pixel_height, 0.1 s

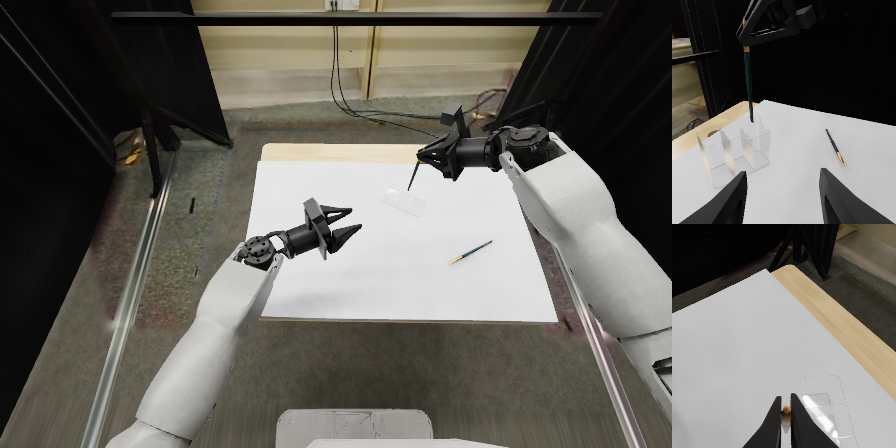R 193 554 502, -71 54 45, 57 7 82, 6. L 37 620 374, 91 3 42, 42 0 -91, 44. Camera 819, 0 86 51, 100 0 0

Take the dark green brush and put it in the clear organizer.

R427148273504500493494 L352219200501500499501
